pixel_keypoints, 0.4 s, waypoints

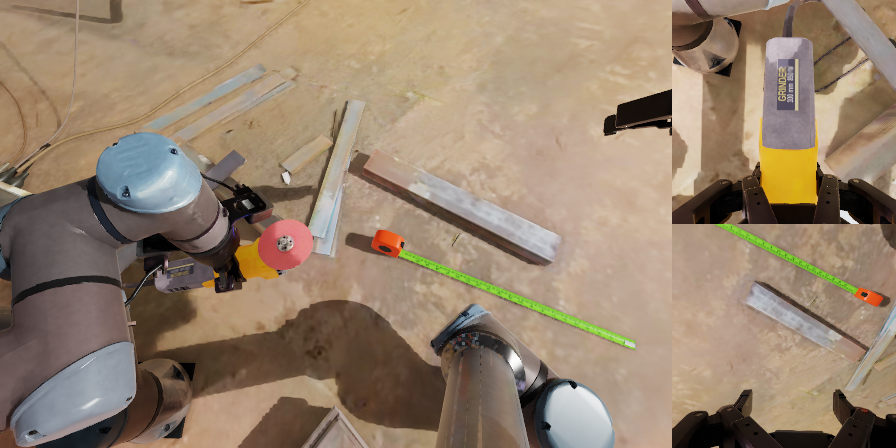R 415 -134 419, -1 -8 100, -100 -2 -1, 88. L -181 74 565, -1 40 91, -21 -90 39, 54. Camera 736, 1 -41 -91

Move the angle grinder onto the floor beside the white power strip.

L278429588313471553322486590
